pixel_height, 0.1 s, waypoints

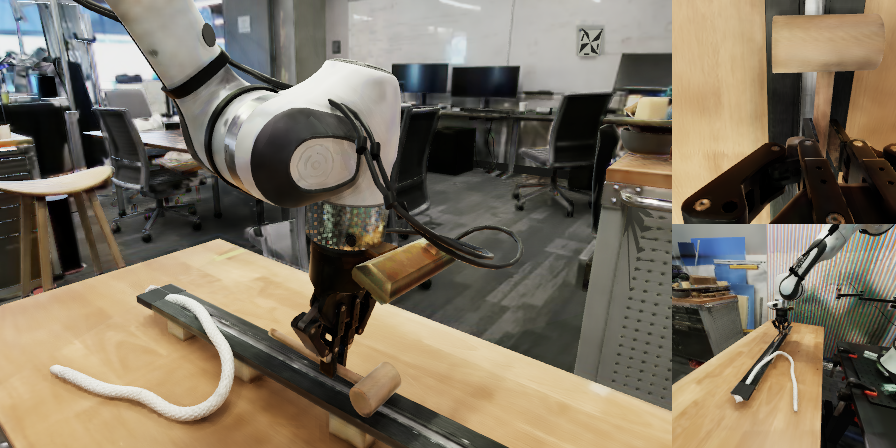R -7 339 491, -9 99 5, -65 -2 -76, 11. Camera 430, 0 31 95, 100 1 0

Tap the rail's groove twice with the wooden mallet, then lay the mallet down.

R340367082501500497489
